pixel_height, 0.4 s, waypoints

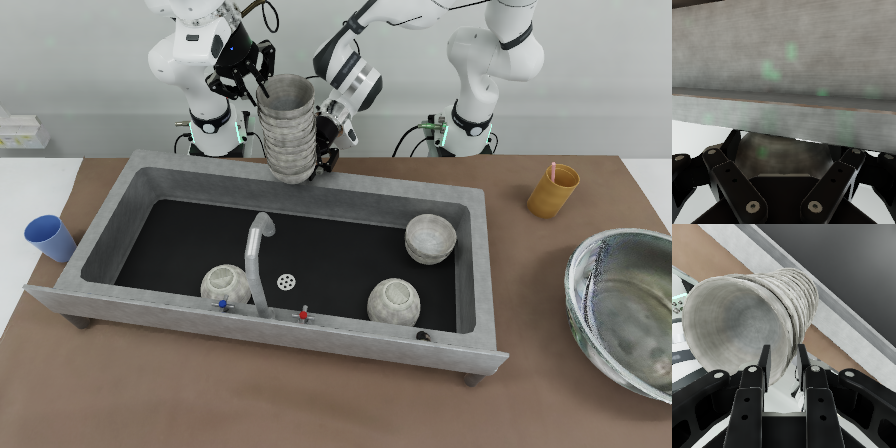R -142 519 674, 24 95 21, -83 31 -46, 26. L -90 759 697, -47 10 -88, 88 1 -47, 85. Camera 895, 1 81 58, 100 -2 0

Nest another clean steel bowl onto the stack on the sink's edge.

R267096401500498500501 L294172134500500500496
